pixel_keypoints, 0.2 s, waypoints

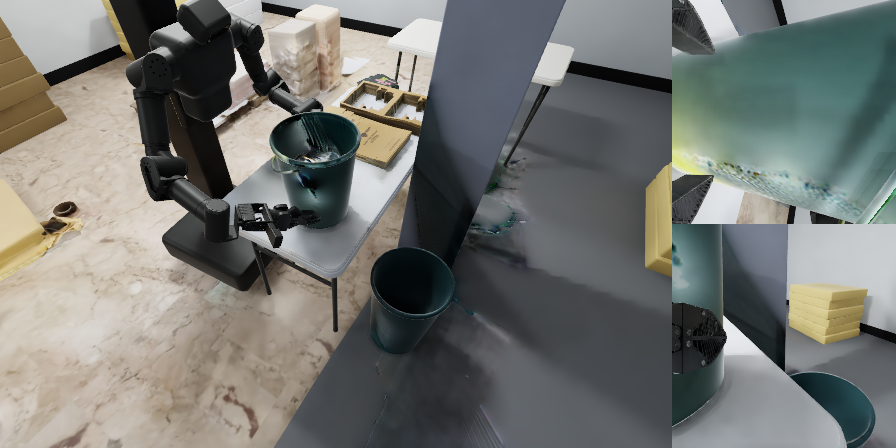R -71 -18 1204, 87 -1 49, -31 76 57, 0. L -74 -245 1397, 3 87 -49, -100 2 -2, 108. Camera 1010, -1 -66 -75

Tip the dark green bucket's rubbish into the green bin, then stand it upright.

R449492502482488502480495502 L482380498467413498498413498
